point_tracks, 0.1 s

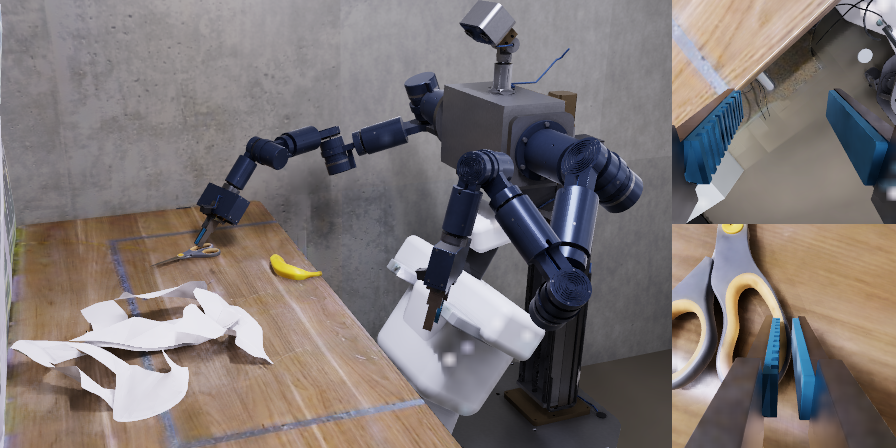R -374 48 2206, -50 86 -12, -63 -26 73, 7. L 185 185 1546, -22 94 24, 34 -15 93, 48. Camera 825, 0 -94 -34
0: (222.4, 204.0, 2.221)
1: (202.6, 242.7, 2.196)
2: (197.6, 240.0, 2.216)
10: (448.1, 261.7, 1.517)
11: (436.0, 315.2, 1.577)
12: (427.9, 324.4, 1.514)

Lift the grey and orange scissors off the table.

0: (226.7, 196.6, 2.206)
1: (205.8, 235.0, 2.184)
2: (202.2, 233.0, 2.199)
10: (447.6, 261.4, 1.518)
11: (435.1, 314.8, 1.578)
12: (427.2, 323.9, 1.516)
